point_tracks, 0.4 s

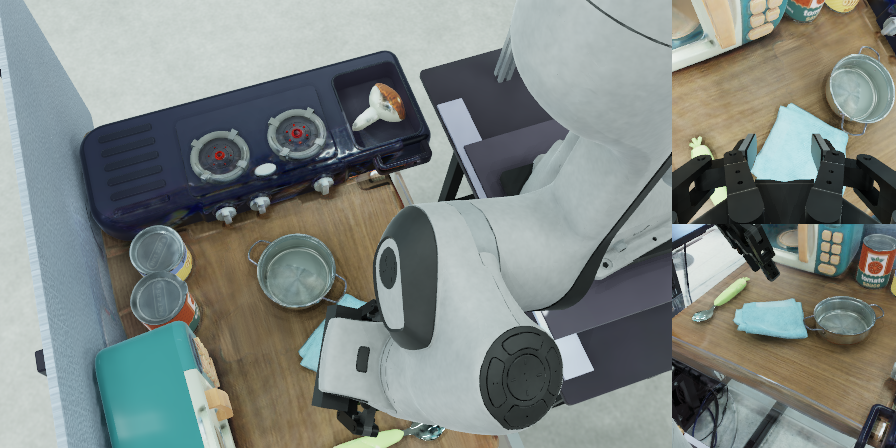R 10 159 759, -36 17 92, 16 -96 24, 50. Camera 847, 0 -41 -91
0: (390.7, 368.2, 0.649)
1: (339.7, 396.8, 0.751)
2: (349.2, 334.2, 0.767)

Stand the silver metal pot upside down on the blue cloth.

0: (433.1, 343.1, 0.700)
1: (336.6, 332.1, 0.775)
2: (370.0, 283.5, 0.796)
